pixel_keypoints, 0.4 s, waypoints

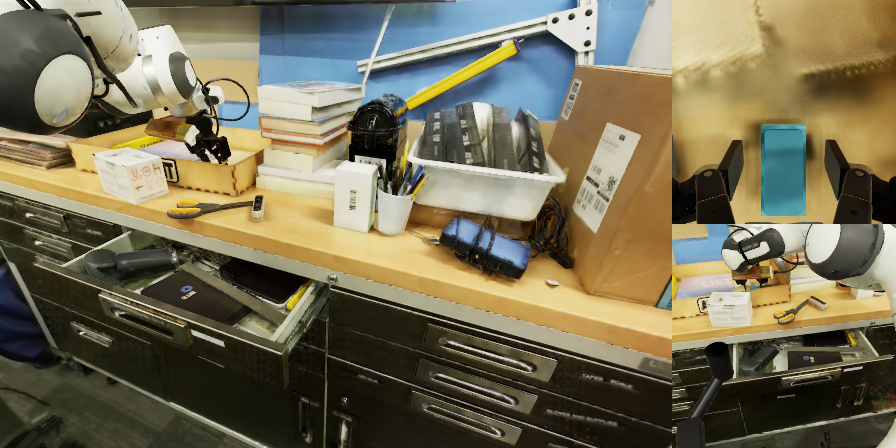R -331 -159 915, 13 70 70, 89 23 -39, 62. Camera 329, 3 -88 -47

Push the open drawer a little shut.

R353307425362372430384378434
